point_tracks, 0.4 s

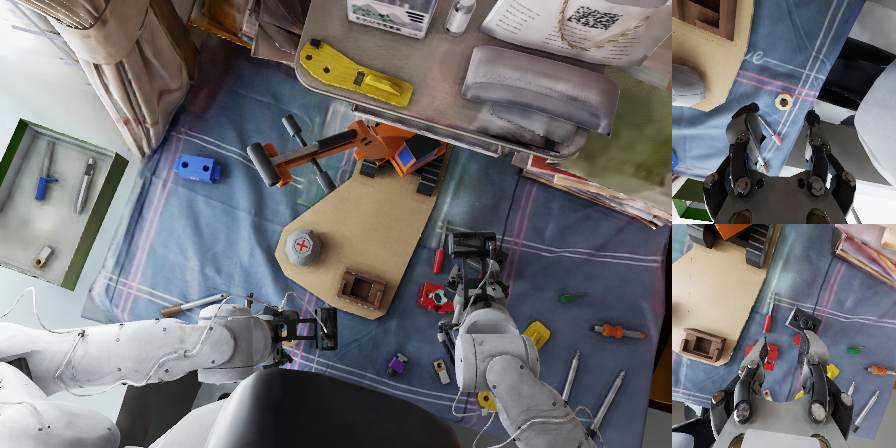R 230 78 1057, 6 -46 89, 100 -3 -8, 42. L -89 201 1095, 26 14 95, 5 99 -16, 56. Camera 1192, 0 -16 -99
0: (481.8, 311.3, 0.950)
1: (452.6, 270.5, 1.059)
2: (489.7, 269.5, 1.054)
10: (259.2, 340.7, 0.981)
11: (286.0, 360.4, 1.089)
12: (284.5, 316.5, 1.101)

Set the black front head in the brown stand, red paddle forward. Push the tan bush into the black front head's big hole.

0: (492.6, 285.1, 0.954)
1: (456.4, 257.9, 1.072)
2: (505.8, 266.0, 1.069)
10: (259.4, 341.1, 0.981)
11: (286.2, 360.6, 1.089)
12: (284.6, 317.0, 1.101)
